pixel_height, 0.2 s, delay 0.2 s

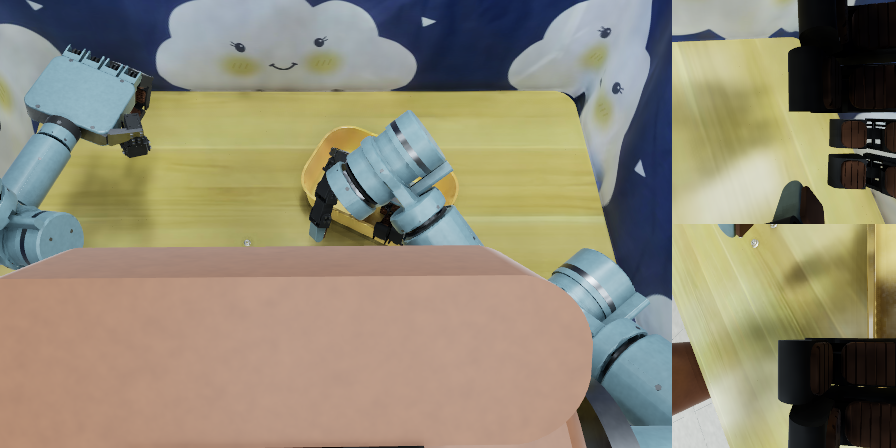R 30 767 367, -46 65 -61, -64 -72 -29, 145, tips -78 -43 123, -126 -205 90, -101 -217 86, -14 -81 61, 5 -92 52. L -292 679 497, -15 99 2, -10 -4 99, 21, tips -72 82 101, -70 109 105, -48 122 106, -12 82 60, 8 91 52. Camera 846, 1 90 44, 100 -1 0

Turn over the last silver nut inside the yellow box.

R351232078499500499501t501500500i500500500r500500500l500500500 L132125167500500500501t500500500i500499500m500500500r500500501l500500500
